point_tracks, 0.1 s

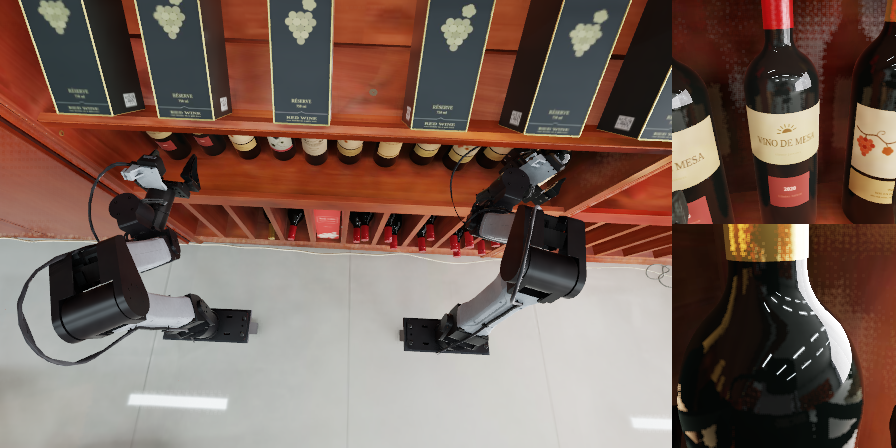R 513 -144 768, 85 -50 17, 53 81 -26, 97. L -390 -159 754, 13 -93 33, 99 12 -3, 90. Camera 837, 1 -33 -94
0: (508.4, 188.8, 0.747)
1: (528.9, 147.5, 0.783)
2: (562.4, 184.1, 0.753)
10: (158.2, 203.3, 0.714)
11: (196.4, 160.5, 0.753)
12: (151.6, 155.2, 0.756)

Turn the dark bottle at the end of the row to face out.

0: (507.6, 185.0, 0.757)
1: (529.1, 146.0, 0.795)
2: (561.4, 182.2, 0.762)
10: (158.3, 203.4, 0.714)
11: (196.5, 160.6, 0.753)
12: (151.8, 155.2, 0.756)
